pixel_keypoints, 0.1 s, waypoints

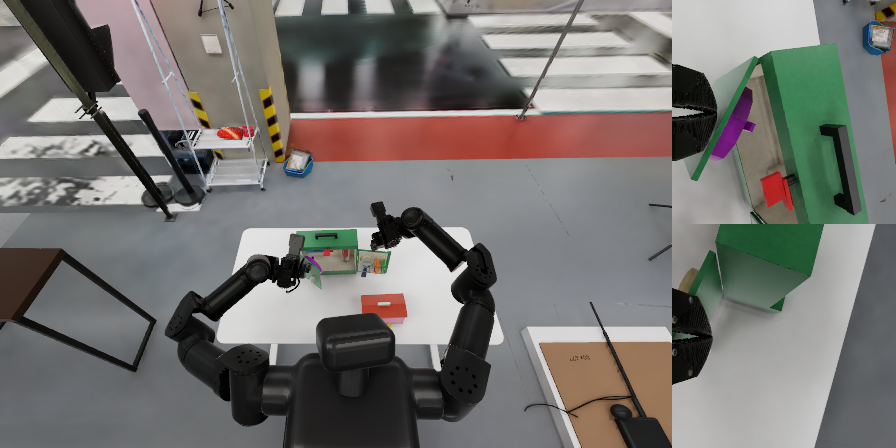R 170 100 1248, -7 32 95, 96 -24 15, 0. L -124 168 1209, 15 5 99, 97 17 -16, 0. Camera 1263, -2 -62 -79

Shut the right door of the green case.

R545538481537549482541547482 L467556514477553513472552513
